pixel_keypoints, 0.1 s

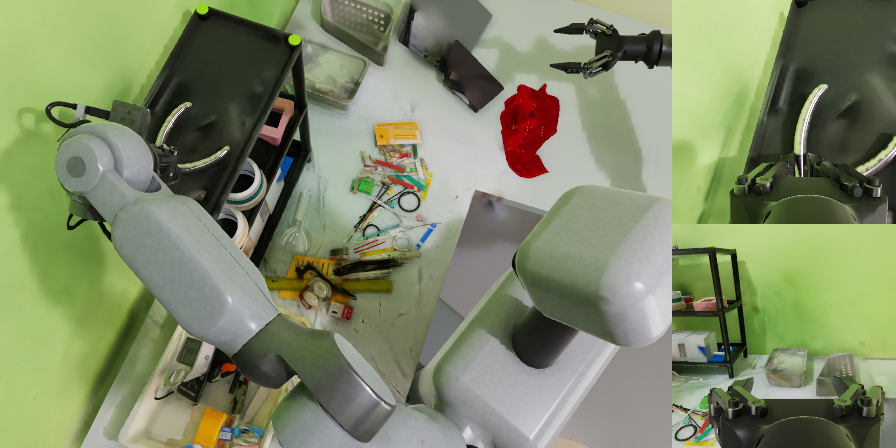R 456 -366 1164, -94 -10 32, 22 -91 35, 89. L -281 -119 886, -11 -23 97, 96 22 16, 15. Camera 1273, 0 -33 -94

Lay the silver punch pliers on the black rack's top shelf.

L308403502331393501319388503
